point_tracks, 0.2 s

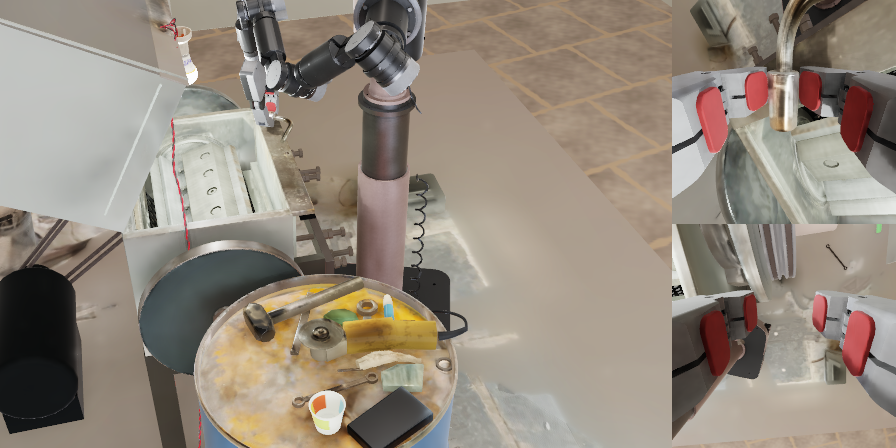R -296 -603 2642, -14 80 58, -11 -60 79, 64. L -195 -314 2483, 11 54 83, -25 82 -51, 24. Base. Head 14 58. Camera 1378, 0 -79 -61
0: (245.1, -3.1, 2.572)
1: (242.5, 38.9, 2.609)
2: (242.1, 27.8, 2.675)
10: (262.8, 91.0, 2.383)
11: (268.2, 124.0, 2.472)
12: (272.5, 112.8, 2.494)
base: (0.000, 0.000, 0.000)
head: (0.246, 1.012)

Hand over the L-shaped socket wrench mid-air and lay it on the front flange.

0: (245.1, -3.2, 2.572)
1: (242.5, 38.8, 2.609)
2: (242.1, 27.7, 2.675)
10: (263.1, 91.3, 2.384)
11: (268.4, 124.1, 2.473)
12: (272.7, 113.1, 2.495)
head: (0.244, 1.014)
